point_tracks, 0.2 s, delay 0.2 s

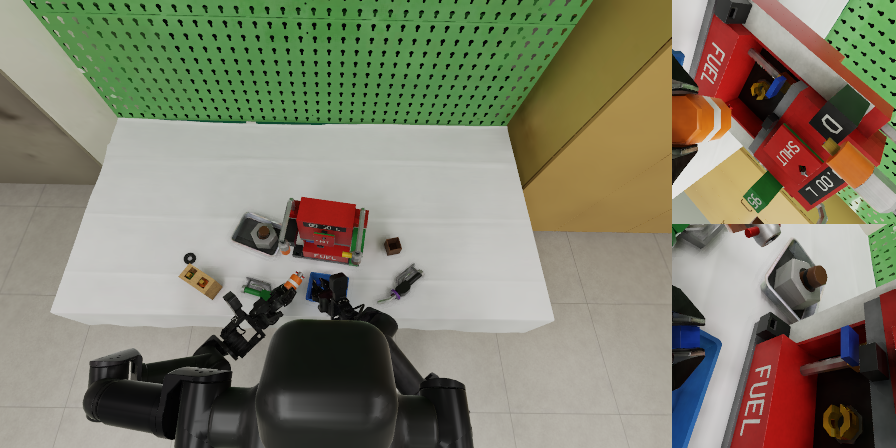R -61 205 1173, -45 -40 80, 89 -18 41, 16. L -151 210 1088, 67 -63 39, 59 13 -80, 38. Camera 1249, 2 -42 -91
0: (333.6, 304.3, 1.077)
1: (313.3, 285.2, 1.166)
2: (322.8, 282.5, 1.180)
10: (259.8, 317.5, 1.041)
11: (292.8, 292.4, 1.065)
12: (284.3, 287.3, 1.111)

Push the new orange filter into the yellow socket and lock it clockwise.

0: (333.1, 305.5, 1.098)
1: (315.2, 286.1, 1.190)
2: (320.4, 284.6, 1.198)
10: (259.9, 317.5, 1.041)
11: (290.0, 290.8, 1.080)
12: (287.1, 289.0, 1.096)
